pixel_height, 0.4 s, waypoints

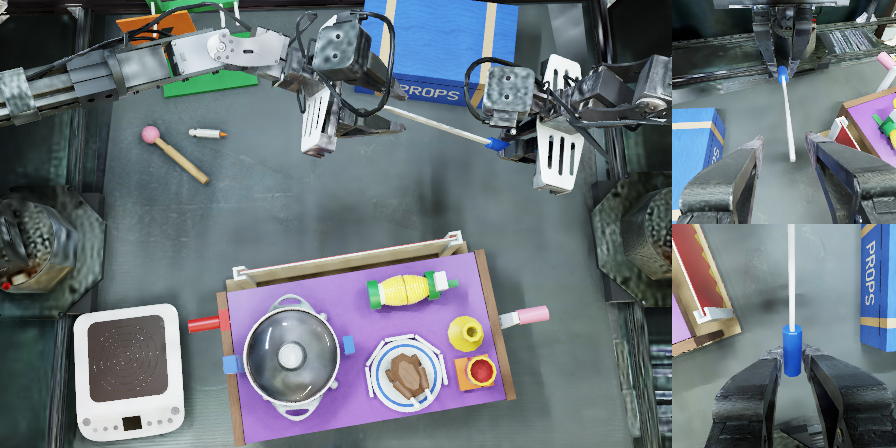R 205 734 257, -42 91 6, 15 0 99, 14. L 65 680 282, 88 45 -12, -14 0 -99, 32. Camera 949, -1 98 21, 100 1 0

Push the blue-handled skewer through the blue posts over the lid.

R506146214500500500486 L410114271501501499499
